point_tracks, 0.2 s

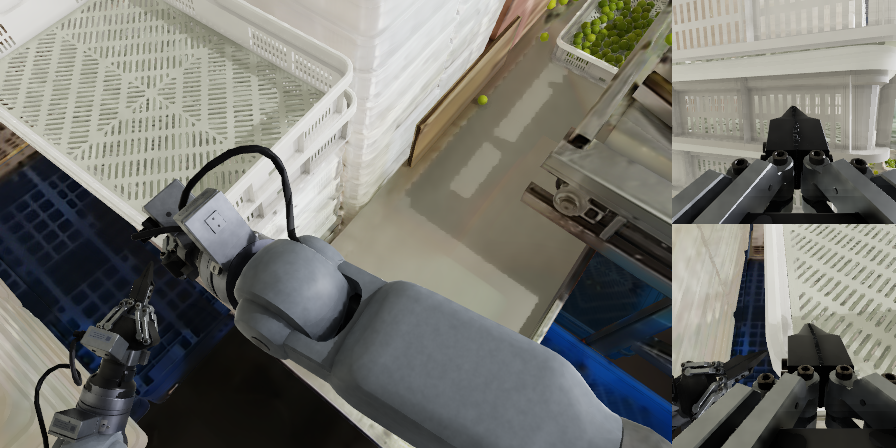R -219 -1 631, -62 -21 76, 65 -67 35, 0. L -286 66 747, 27 -96 11, 96 26 -13, 0. Camera 1263, 0 -47 -88
0: (206.2, 245.7, 0.540)
1: (161.9, 228.4, 0.628)
2: (173.8, 218.1, 0.635)
10: (125.1, 343.8, 0.734)
11: (155.9, 269.0, 0.745)
12: (144.1, 265.4, 0.748)

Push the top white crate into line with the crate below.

0: (209.6, 255.7, 0.541)
1: (165.4, 238.7, 0.630)
2: (177.2, 228.3, 0.637)
10: (125.2, 343.8, 0.734)
11: (156.0, 269.0, 0.745)
12: (144.2, 265.4, 0.748)
